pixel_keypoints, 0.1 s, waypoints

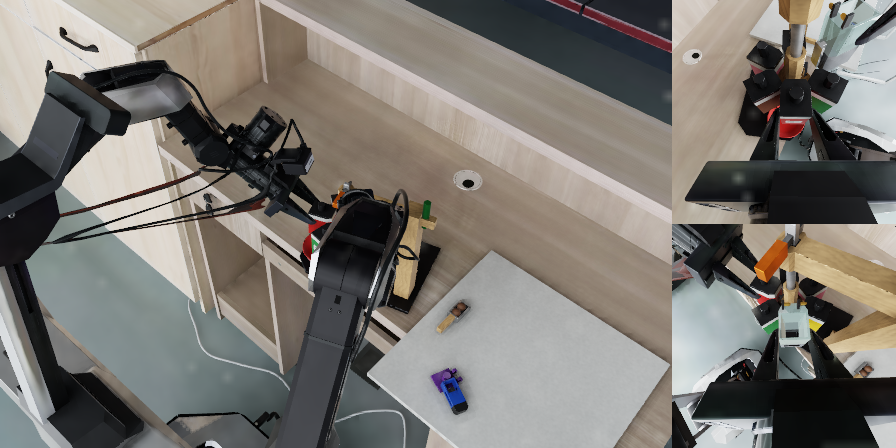R 30 29 1160, -15 -22 96, 99 -9 13, 34. L -41 -21 1247, 77 58 25, -32 70 -64, 34. Camera 1073, 0 -66 -75

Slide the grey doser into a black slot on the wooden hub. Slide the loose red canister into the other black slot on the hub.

R531555501512527502523525499 L426427504475491512479480495
